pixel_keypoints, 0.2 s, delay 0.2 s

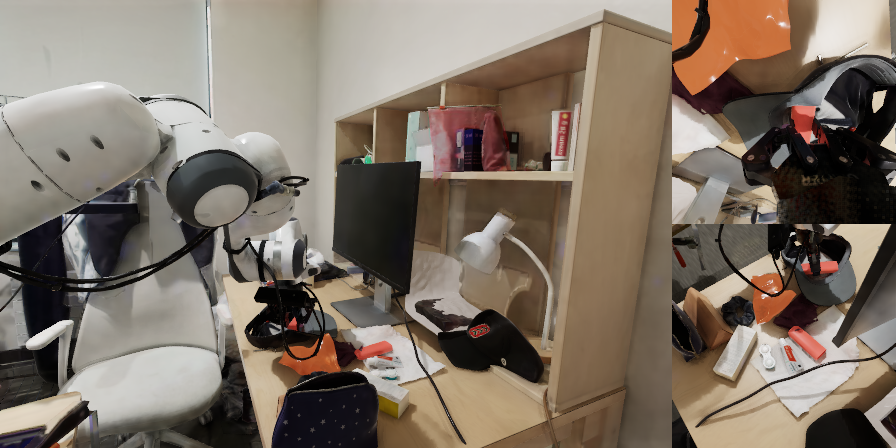R -127 310 966, 2 94 35, -98 -6 20, 34. Camera 469, 2 -99 -14

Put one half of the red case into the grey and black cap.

R455604500461657503454655497
